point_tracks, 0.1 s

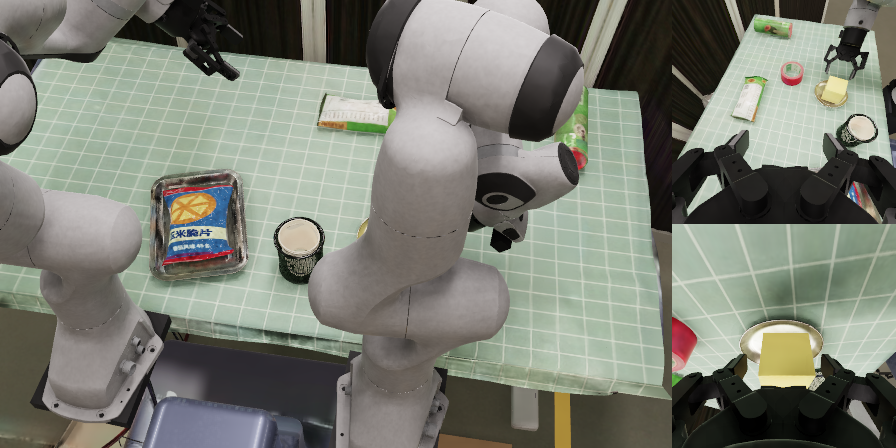R 160 15 1317, -60 33 73, -29 77 -57, 85. L -173 -288 1224, 65 43 63, 2 82 -58, 85. Camera 1155, 0 -58 -82
0: (469.1, 210.3, 1.229)
1: (427.8, 211.0, 1.348)
2: (415.5, 254.6, 1.287)
10: (180.8, 14.3, 1.148)
11: (233.5, 78.1, 1.193)
12: (237.4, 36.8, 1.254)

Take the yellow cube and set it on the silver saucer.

0: (499.6, 185.8, 1.144)
1: (453.0, 185.3, 1.262)
2: (438.5, 230.9, 1.205)
10: (180.7, 14.4, 1.148)
11: (233.6, 78.2, 1.193)
12: (237.4, 36.8, 1.254)
